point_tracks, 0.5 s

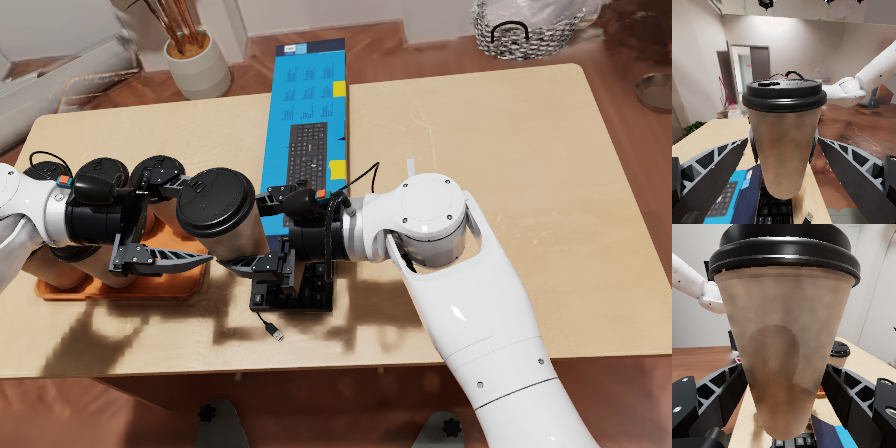R -132 21 604, -96 7 26, 8 -85 51, 69. L -153 1 579, 100 7 -2, -7 85 -52, 82. Camera 703, -13 -52 -84
0: (322.4, 234.8, 0.573)
1: (225.7, 272.2, 0.582)
2: (239.1, 211.2, 0.627)
10: (113.5, 218.5, 0.581)
11: (201.6, 262.5, 0.553)
12: (218.7, 190.9, 0.605)

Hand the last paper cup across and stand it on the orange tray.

0: (322.4, 234.9, 0.573)
1: (226.0, 269.8, 0.583)
2: (238.6, 213.2, 0.625)
10: (140.8, 220.9, 0.579)
11: (231.5, 259.9, 0.554)
12: (244.4, 198.1, 0.599)
